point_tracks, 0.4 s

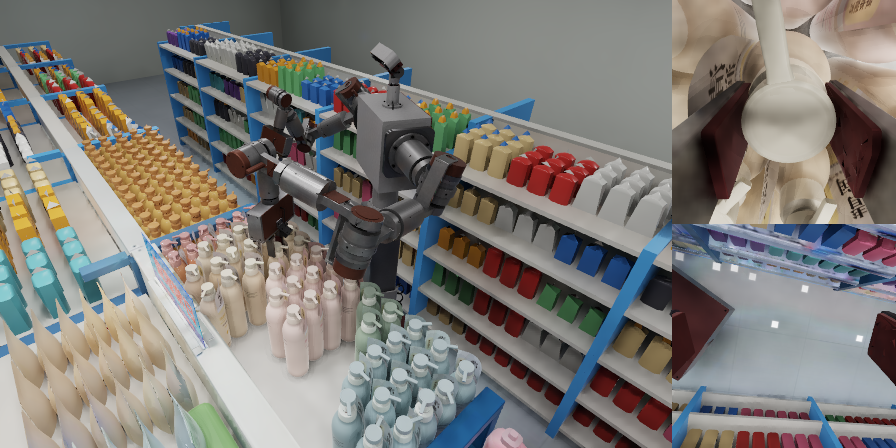R -299 -278 1880, -28 84 46, -76 -49 43, 84. L -171 70 1158, 1 83 56, -46 50 -73, 32. Base. Camera 932, 0 -83 -56
0: (276.4, 139.1, 1.825)
1: (278.9, 168.5, 1.858)
2: (263.2, 158.9, 1.903)
10: (271.7, 212.9, 1.091)
11: (270.4, 253.8, 1.139)
12: (280.9, 243.7, 1.177)
base: (0.000, 0.000, 0.000)

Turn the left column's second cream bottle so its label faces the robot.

10: (272.4, 212.0, 1.092)
11: (270.0, 250.6, 1.149)
12: (282.6, 244.9, 1.171)
